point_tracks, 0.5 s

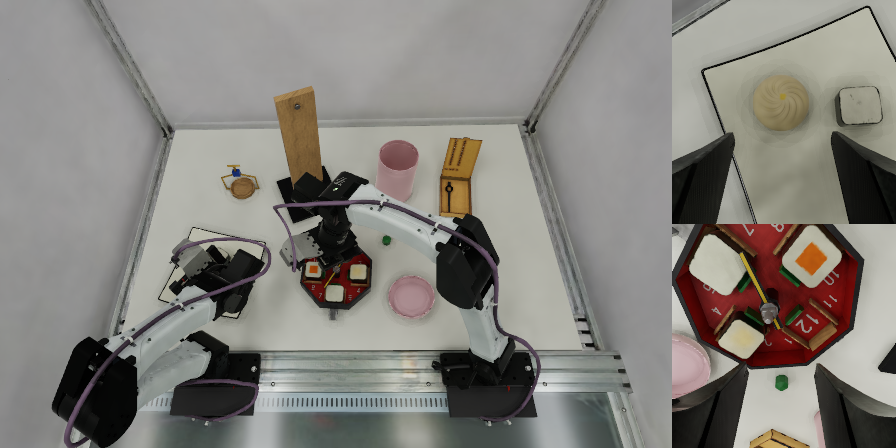R 6 63 929, -17 58 80, -56 -72 40, 50. L -319 137 953, -70 -20 69, 59 -70 39, 77. Camera 970, -3 -49 -87
0: (348.8, 220.9, 0.833)
1: (347.5, 262.7, 0.915)
2: (330.3, 240.0, 0.943)
10: (227.6, 298.1, 0.870)
11: (216.2, 266.3, 0.972)
12: (186.5, 297.5, 0.934)

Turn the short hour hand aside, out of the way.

0: (342.5, 226.7, 0.840)
1: (347.7, 268.6, 0.918)
2: (325.0, 251.0, 0.943)
10: (227.6, 298.1, 0.870)
11: (216.2, 266.2, 0.972)
12: (186.5, 297.6, 0.933)
